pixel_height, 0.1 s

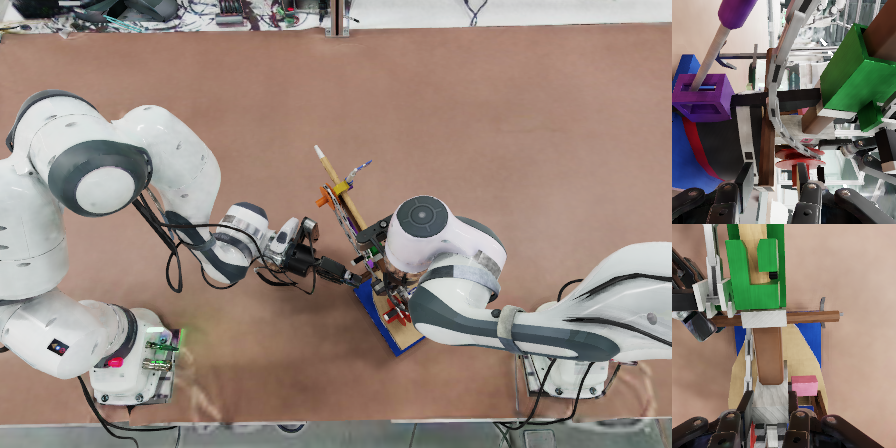R 132 869 174, 4 100 -8, 86 1 51, 29. L 40 930 194, 93 1 -37, 1 -100 -1, 36. Camera 1042, -1 94 34, 100 1 0

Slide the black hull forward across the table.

R399284173500500500471 L360281107499500500499
